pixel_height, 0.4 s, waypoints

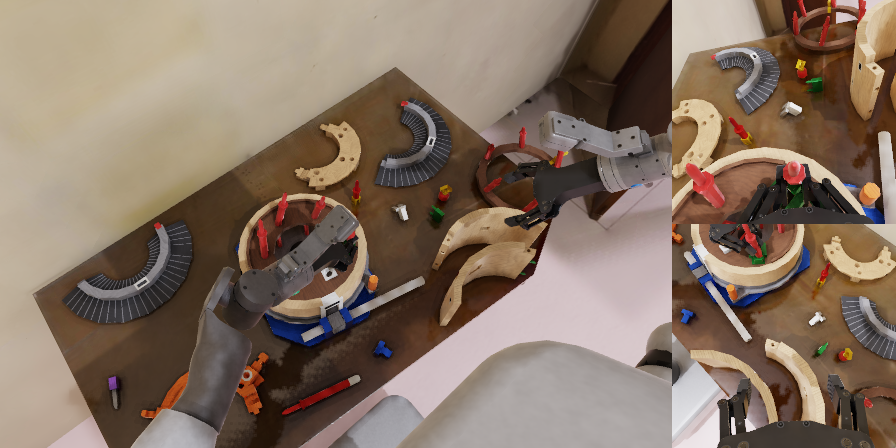R 281 651 405, -66 74 14, 13 -7 99, 72. L 24 768 398, 58 49 65, 67 17 -72, 13. Camera 901, 0 88 48, 100 0 0

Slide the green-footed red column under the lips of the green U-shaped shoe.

R512199250500500500501 L344236132500499500487
